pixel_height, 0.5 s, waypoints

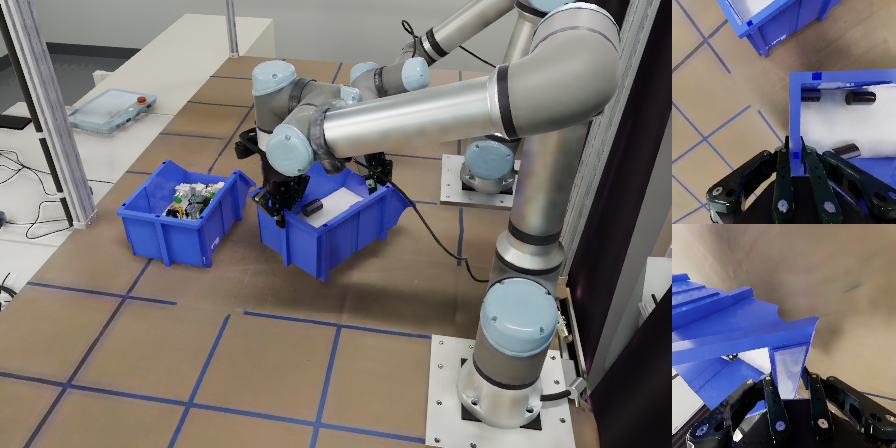R 103 786 1173, 10 69 -71, 58 54 61, 42. L -105 705 956, 0 100 0, 69 0 72, 17. Camera 901, 0 60 80, 100 0 0

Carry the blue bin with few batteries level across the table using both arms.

R353234112500500500460 L242273191500500500483
